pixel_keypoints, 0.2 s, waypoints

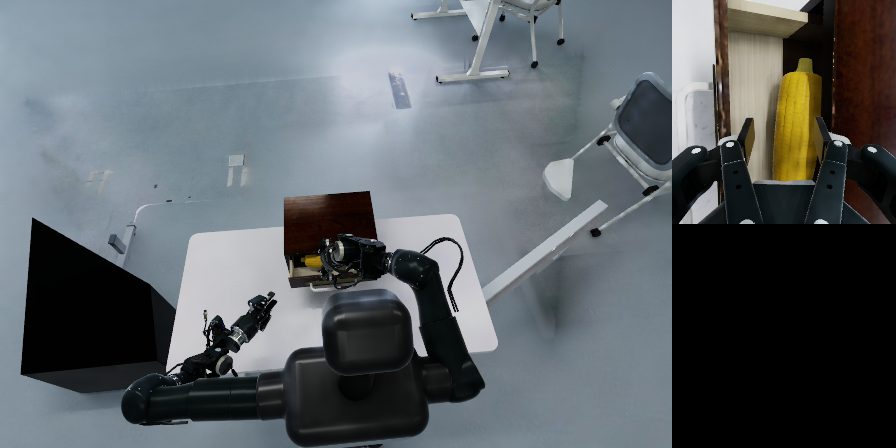R -55 137 1333, -34 22 91, -9 -97 21, 54. L -214 251 1269, 51 -55 66, -8 -80 -60, 35. Camera 1378, -3 -55 -83

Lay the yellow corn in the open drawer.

R496550492485573493484541492 L413650500435602498438622502
